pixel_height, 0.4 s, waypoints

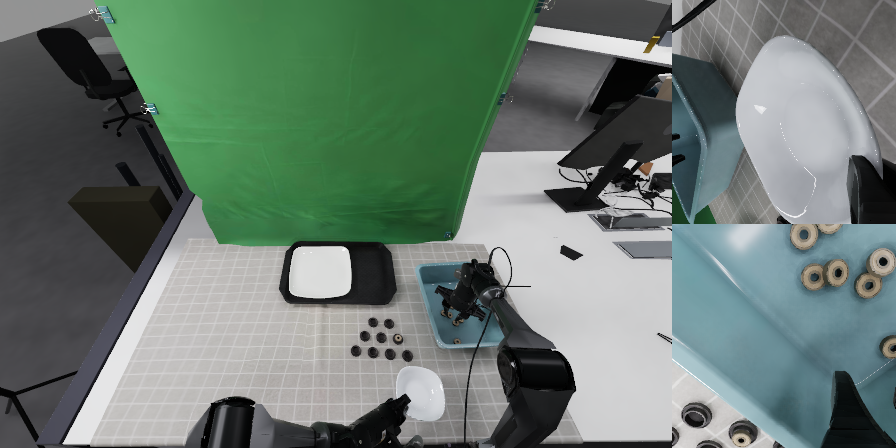R 349 815 397, 0 100 0, 76 0 -65, 28. L 157 840 155, 63 66 40, -55 75 -37, 3. Camera 923, -1 72 69, 100 2 0

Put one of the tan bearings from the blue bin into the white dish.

R458298048500537500500 L402408084500500500497
